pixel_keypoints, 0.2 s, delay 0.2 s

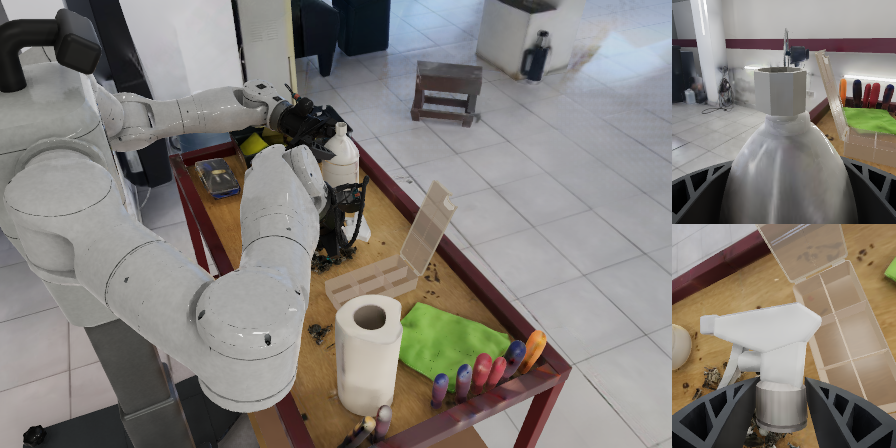R 6 20 1003, 35 33 88, 20 89 -41, 30. L 13 -171 1230, 79 49 -36, -60 52 -61, 68. Camera 810, 0 -76 -65

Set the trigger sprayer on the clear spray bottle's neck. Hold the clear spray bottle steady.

R477479498501503492504517504 L467357500500397509512384488
